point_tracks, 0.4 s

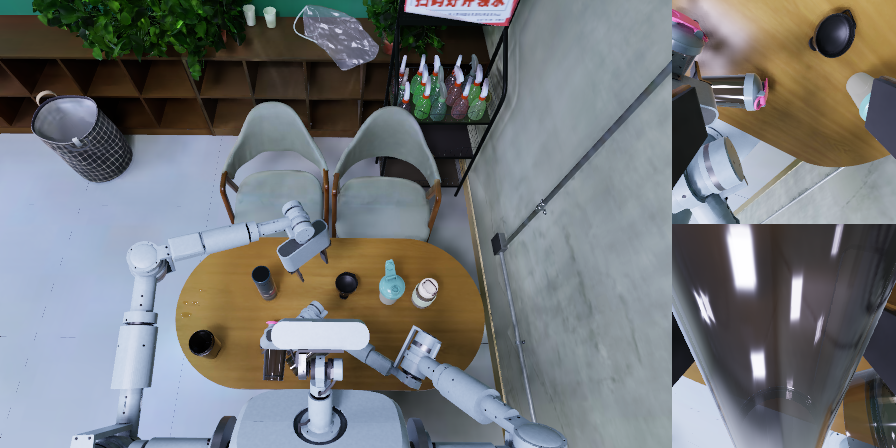R -216 455 1429, -36 50 79, 93 16 33, 88. L -73 137 1233, 11 56 82, 77 -57 28, 87. Camera 1526, 0 -46 -89
0: (285.0, 341.0, 1.334)
1: (261.5, 349.0, 1.411)
2: (290.8, 350.8, 1.446)
10: (305.8, 248.1, 1.135)
11: (325.9, 257.7, 1.248)
12: (298.8, 278.2, 1.218)

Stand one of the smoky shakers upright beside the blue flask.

0: (284.6, 341.5, 1.335)
1: (267.7, 349.7, 1.420)
2: (284.0, 350.8, 1.439)
10: (305.8, 248.1, 1.135)
11: (326.0, 257.6, 1.248)
12: (298.7, 278.3, 1.218)
